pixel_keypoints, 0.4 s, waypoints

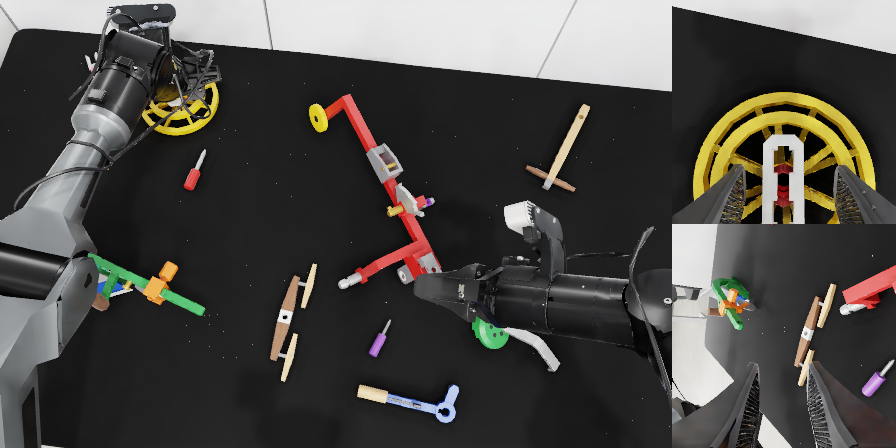R 103 66 657, -80 -6 59, 57 18 80, 24. L -229 -198 883, -7 -13 99, 99 -11 5, 46. Camera 800, 0 -36 -93

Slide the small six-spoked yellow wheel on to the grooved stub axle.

R712616500589590503606596497 L321274506365281504315289505
